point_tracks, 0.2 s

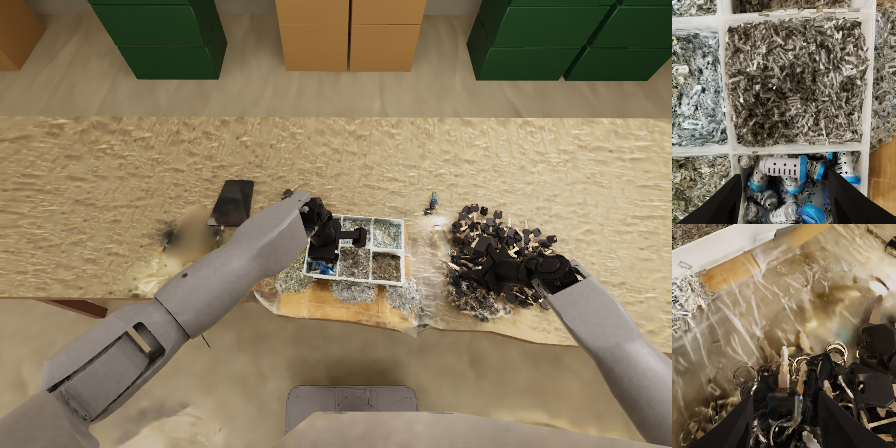R 342 113 855, -52 3 85, 57 -73 37, 39. L -7 74 878, 26 48 84, -13 88 -46, 53. Base. Head 0 63. Camera 884, 0 -45 -89
0: (514.4, 272.3, 0.753)
1: (463.9, 277.0, 0.844)
2: (473.5, 259.0, 0.867)
10: (319.7, 231.2, 0.777)
11: (331.5, 265.0, 0.861)
12: (335.2, 239.6, 0.895)
base: (0.000, 0.000, 0.000)
head: (0.000, 1.105)

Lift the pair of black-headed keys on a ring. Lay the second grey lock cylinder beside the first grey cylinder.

0: (513.6, 273.0, 0.757)
1: (463.3, 277.4, 0.848)
2: (472.9, 259.6, 0.870)
10: (320.1, 232.0, 0.781)
11: (331.8, 265.7, 0.864)
12: (335.5, 240.1, 0.898)
